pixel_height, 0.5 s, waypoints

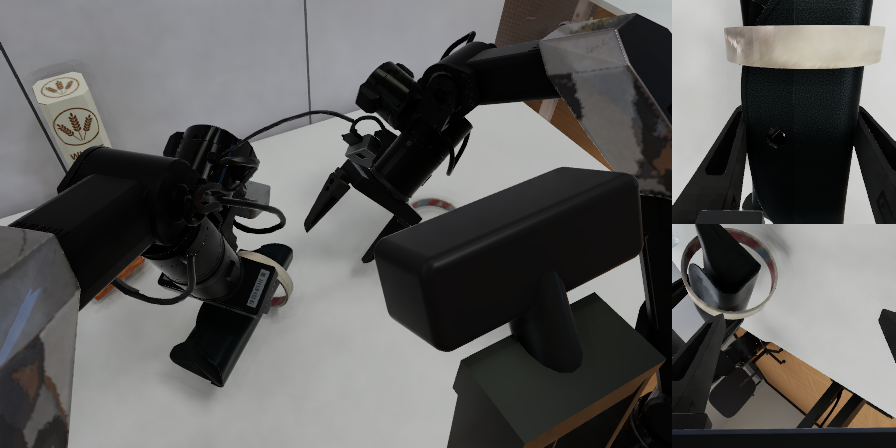R 9 479 410, -63 68 -38, 72 70 5, 96. L -108 482 323, 11 95 30, 94 0 -34, 60. Camera 565, 0 74 67, 100 0 0

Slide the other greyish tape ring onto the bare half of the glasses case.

R375219086538479504501 L238291080499473500495
